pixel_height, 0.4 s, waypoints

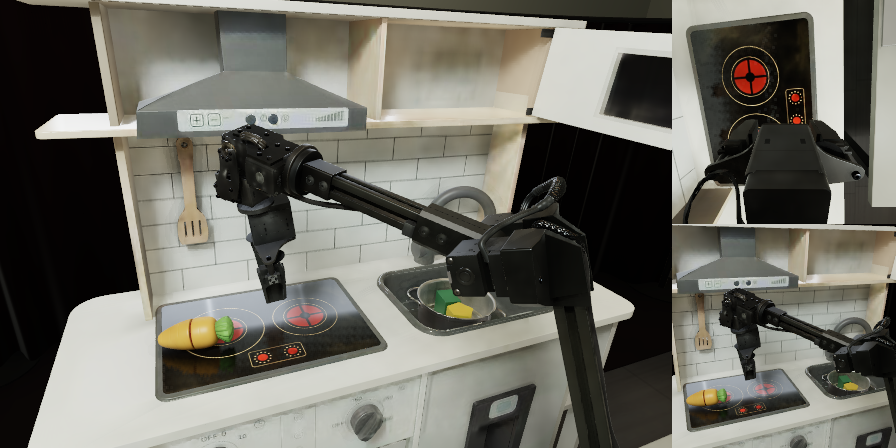R -69 247 440, 13 98 12, 28 8 -96, 50. Camera 351, 1 38 93, 100 -3 0

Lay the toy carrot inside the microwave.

R198305061494502524499
